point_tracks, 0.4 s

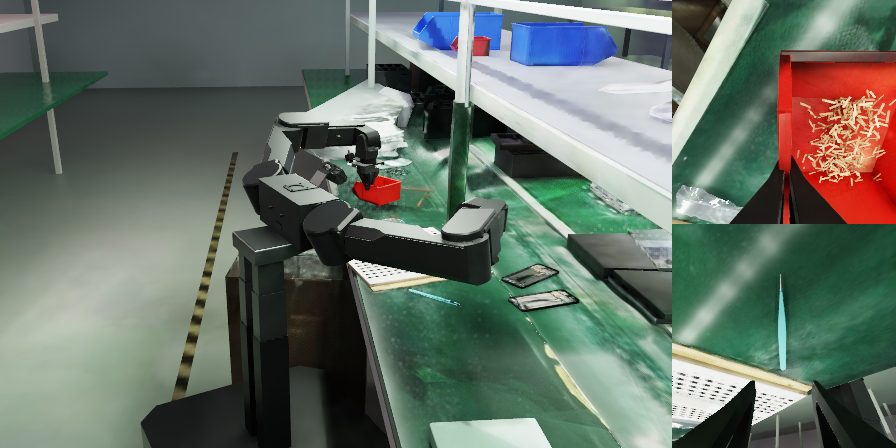R 273 110 1694, -27 81 52, -61 27 -74, 43. L 110 -128 2383, 0 94 34, 74 -23 64, 2. Base. Camera 776, 0 -94 -34
0: (464.3, 229.4, 1.632)
1: (452.8, 264.7, 1.718)
2: (440.2, 273.0, 1.670)
10: (368.3, 153.4, 2.342)
11: (369.9, 186.5, 2.390)
12: (365.3, 187.7, 2.376)
base: (0.000, 0.000, 0.000)

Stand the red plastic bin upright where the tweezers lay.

0: (464.2, 229.4, 1.632)
1: (452.7, 264.7, 1.718)
2: (440.1, 273.0, 1.670)
10: (361.9, 153.6, 2.358)
11: (363.7, 186.5, 2.406)
12: (359.6, 187.7, 2.393)
base: (0.000, 0.000, -0.001)
